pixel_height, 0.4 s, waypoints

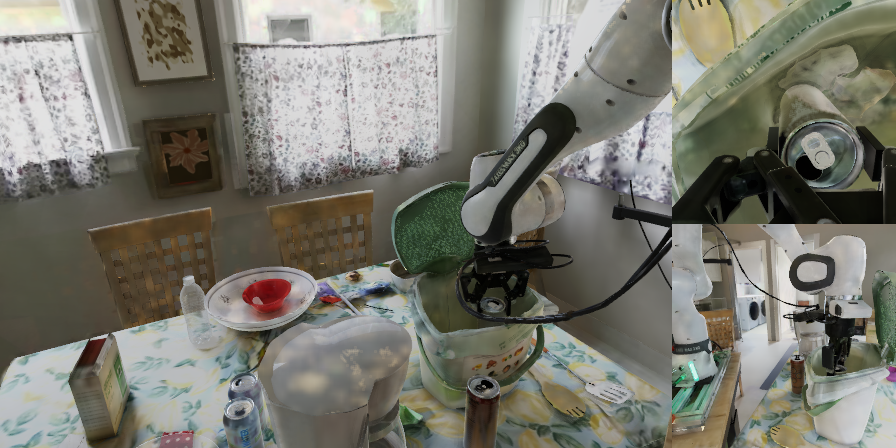R 300 532 782, 5 100 -2, -100 5 1, 58. Camera 710, -2 37 93, 100 7 0

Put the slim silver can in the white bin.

R489313172499500502509
